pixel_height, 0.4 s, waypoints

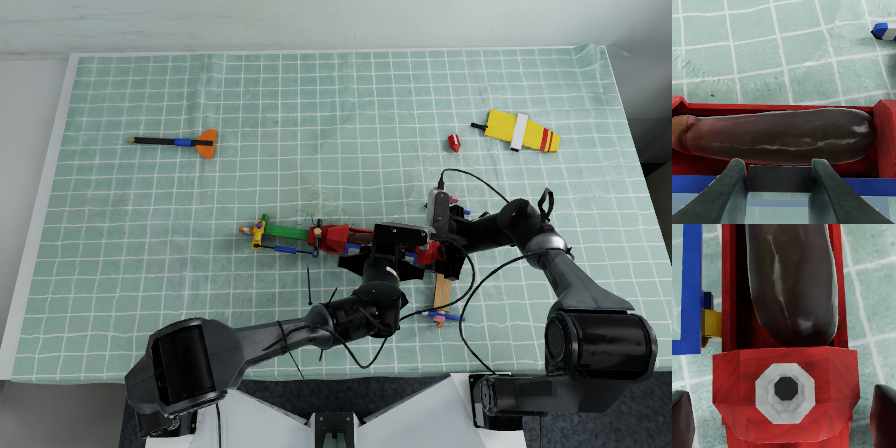R 187 859 272, -50 86 7, 16 2 99, 74. L 87 795 250, 11 78 62, 99 -2 -16, 25. Camera 928, 0 93 36, 100 0 0

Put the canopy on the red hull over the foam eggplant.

R459249098502499498501 L385240128491501501498
